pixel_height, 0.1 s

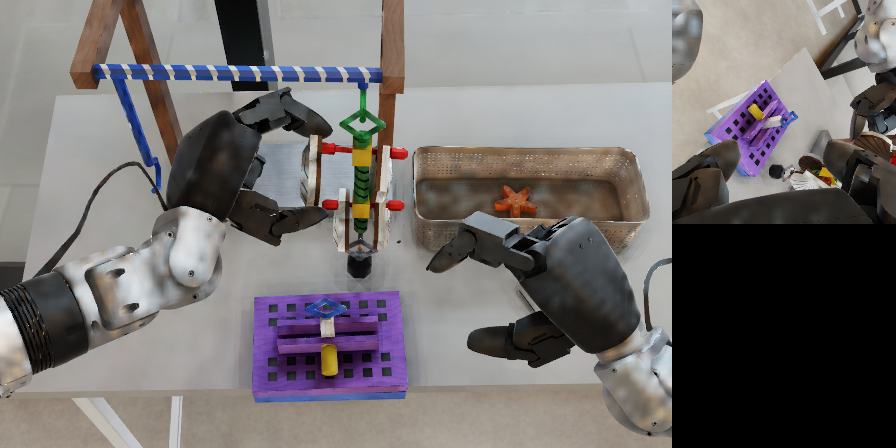R 82 519 270, -82 56 6, -46 -72 52, 61, tips -25 62 126, -23 132 118, -53 60 57. L -28 502 385, 80 53 27, 5 -52 85, 56, tips 5 50 129, 6 115 134, 42 40 58. Camera 702, -2 83 55, 100 2 0

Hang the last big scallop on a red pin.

R458301183500500500506t500500500i500499500m500500500 L330174197498499499457i500500500
